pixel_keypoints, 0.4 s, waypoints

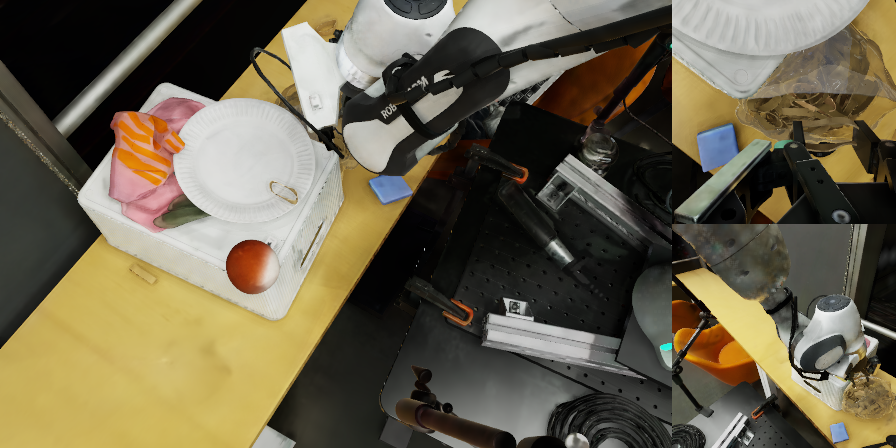R 7 -197 867, -20 10 97, -28 -96 4, 41. Camera 945, 0 -41 -91

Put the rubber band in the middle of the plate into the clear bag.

R513282548501340543492298541
